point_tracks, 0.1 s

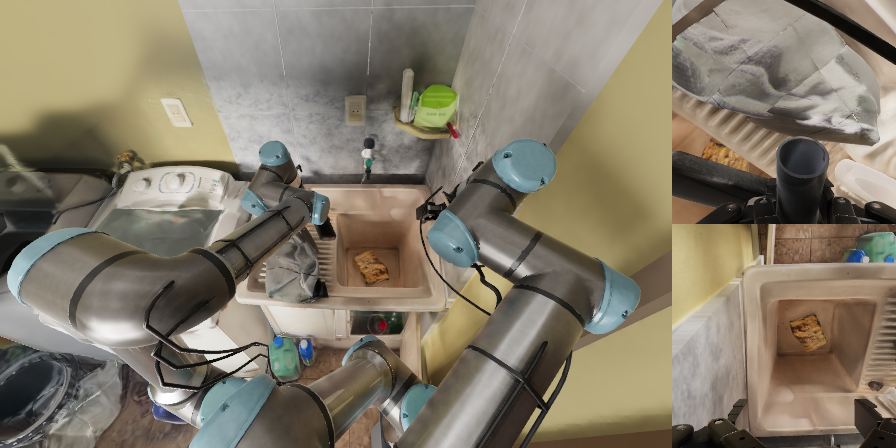R 259 -8 666, 0 23 97, -100 -3 1, 88. L -115 -46 972, 16 44 88, -68 -60 42, 36. Camera 1354, -2 -66 -75
0: (463.1, 206.1, 0.549)
1: (462.7, 221.4, 0.666)
2: (419.1, 219.9, 0.667)
10: (294.5, 192.9, 0.866)
11: (299.3, 206.7, 0.984)
12: (309.2, 215.7, 0.960)

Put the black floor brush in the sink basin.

10: (331.4, 194.8, 0.888)
11: (334.5, 212.6, 0.995)
12: (337.0, 216.4, 0.985)
